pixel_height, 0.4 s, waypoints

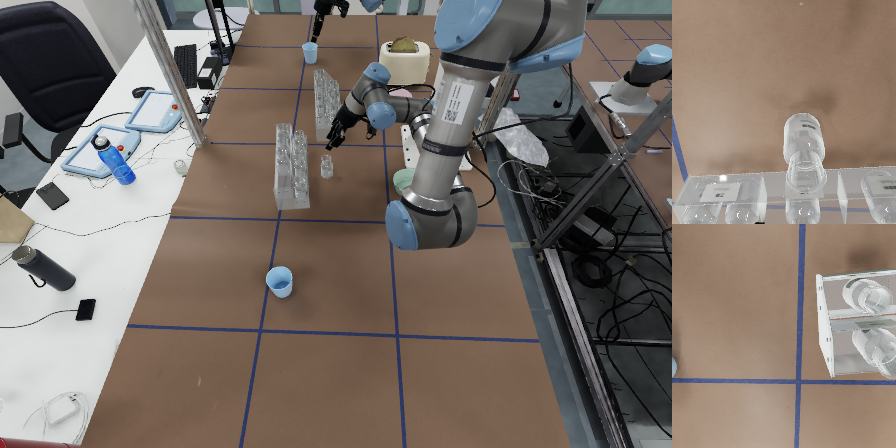R -104 748 1522, -34 94 2, -4 1 -100, 87. L -34 841 956, -50 87 2, -4 0 -100, 54. Camera 1000, -1 82 58, 100 1 0

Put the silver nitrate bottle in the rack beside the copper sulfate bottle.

R314037252499500500501 L329148139500499500499
